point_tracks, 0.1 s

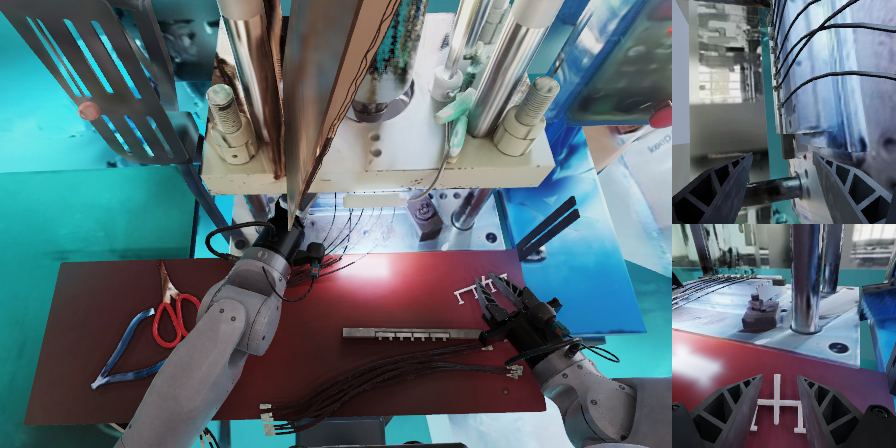R 253 96 696, -39 -67 64, 92 -33 22, 25. L -59 -54 722, 31 -74 60, -7 61 79, 45. Camera 692, 0 -43 -90
0: (535.7, 341.4, 0.620)
1: (475.0, 285.8, 0.692)
2: (497.3, 276.3, 0.701)
10: (274.9, 245.8, 0.649)
11: (302.1, 204.9, 0.747)
12: (302.2, 179.9, 0.696)

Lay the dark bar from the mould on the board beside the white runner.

0: (540.4, 344.8, 0.612)
1: (478.5, 288.1, 0.684)
2: (501.0, 278.5, 0.693)
10: (277.5, 241.8, 0.651)
11: (302.7, 201.8, 0.750)
12: (302.8, 176.1, 0.699)
